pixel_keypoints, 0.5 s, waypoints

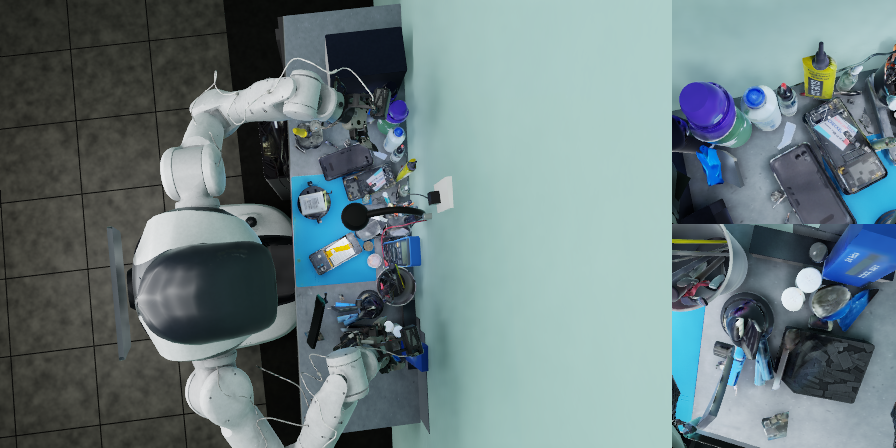R 147 308 1209, 51 -9 86, 28 96 -6, 120. L 120 -257 1197, 81 16 56, -17 98 -5, 120. Camera 1510, 2 -8 -100

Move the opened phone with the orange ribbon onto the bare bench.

R524625543514584552530651553
